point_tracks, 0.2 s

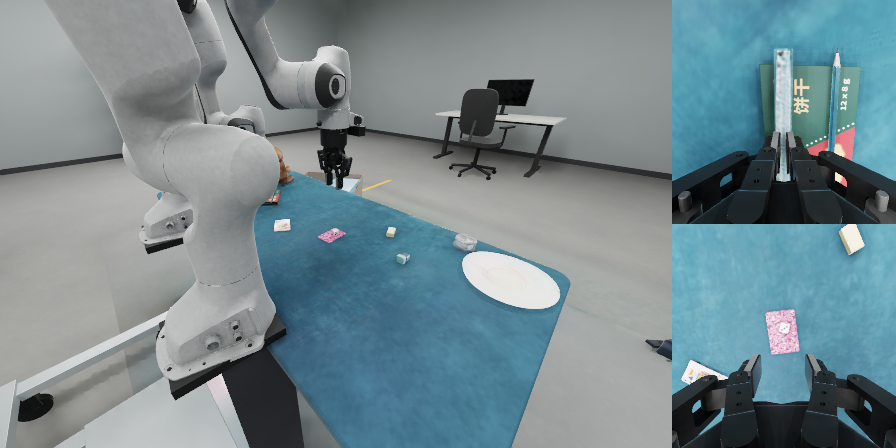R -6 -128 763, 1 87 49, 62 38 -68, 40. L -324 -151 1099, -2 88 48, 100 -2 7, 5. Camera 450, 0 -87 -49
0: (333.7, 140.6, 0.705)
1: (328.2, 179.1, 0.784)
2: (340.4, 184.3, 0.743)
10: (258.0, 161.9, 1.042)
11: (264.6, 189.3, 1.100)
12: (258.7, 189.3, 1.099)

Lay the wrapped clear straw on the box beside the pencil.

0: (333.7, 140.6, 0.705)
1: (328.2, 179.1, 0.784)
2: (340.3, 184.3, 0.743)
10: (260.1, 162.5, 1.055)
11: (266.4, 189.5, 1.114)
12: (261.7, 189.6, 1.112)
